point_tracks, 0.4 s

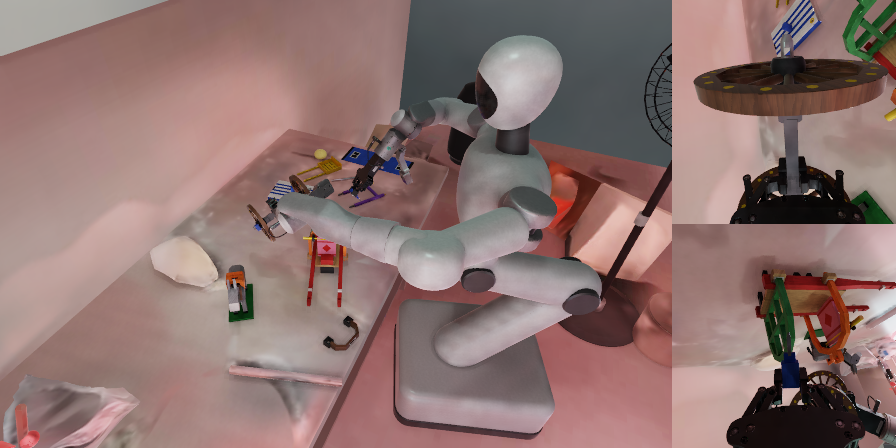R 60 -109 1342, -59 76 26, 27 49 -83, 17. L -173 -32 1209, -33 -5 94, 53 81 23, 12. Camera 1016, 0 -75 -66
0: (377.8, 160.2, 1.311)
1: (353.0, 187.7, 1.357)
2: (356.5, 192.6, 1.326)
10: (285.2, 213.9, 1.096)
11: (279.6, 217.3, 1.213)
12: (273.3, 208.3, 1.205)

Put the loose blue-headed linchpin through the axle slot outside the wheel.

0: (372.8, 160.5, 1.276)
1: (345.4, 188.0, 1.307)
2: (348.4, 191.5, 1.294)
10: (285.2, 213.9, 1.096)
11: (278.5, 215.6, 1.211)
12: (274.5, 210.0, 1.207)
